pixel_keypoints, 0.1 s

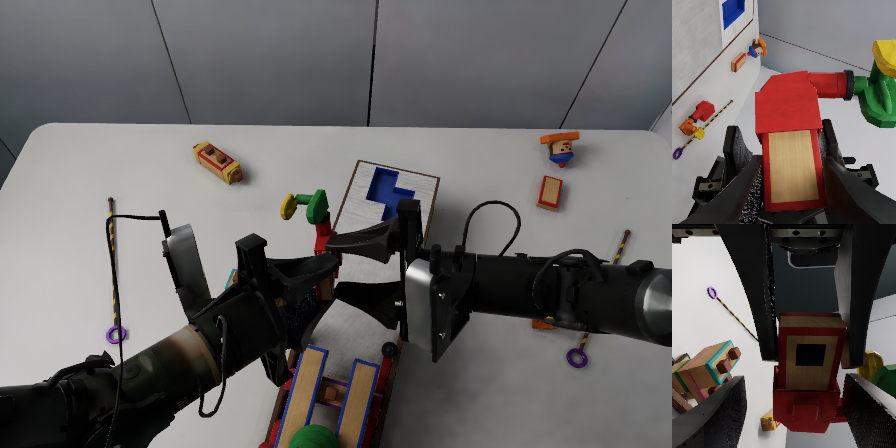R 8 47 515, -95 -8 30, -9 -86 -51, 55. L -13 56 491, 74 -40 55, -9 -86 -50, 31. Camera 665, 0 -58 -81

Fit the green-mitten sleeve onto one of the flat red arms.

R627580501513598503508516508 L385680500487563504491609491
